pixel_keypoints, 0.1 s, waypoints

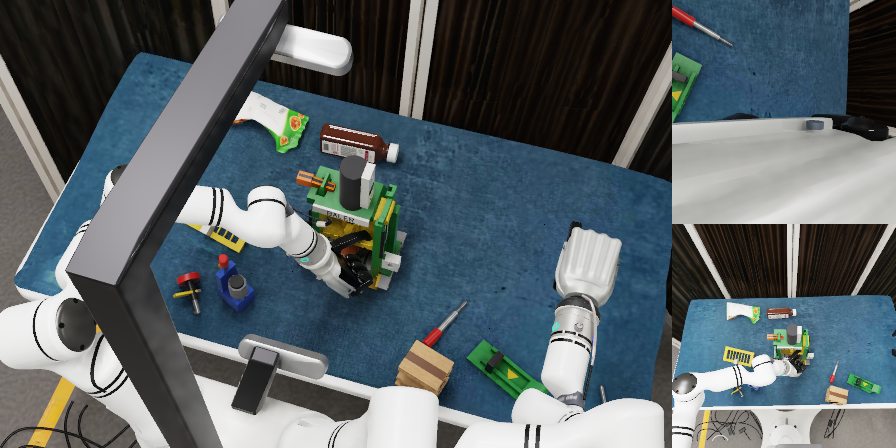R 363 53 1377, -15 -3 99, 27 -96 1, 44, tips -14 70 142, -26 131 141, -27 81 80, -45 84 77, -63 89 72. L 59 33 1595, 69 -55 46, -4 62 79, 17, tips 11 83 137, 24 119 136, 30 85 81, 49 88 78, 67 93 74. Camera 1502, 0 -50 -87

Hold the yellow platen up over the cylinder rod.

R763559500724583500736518500t500501500i500499500m500500500l500500500 L485585498530532494532523502t499499500i500499500r500500500
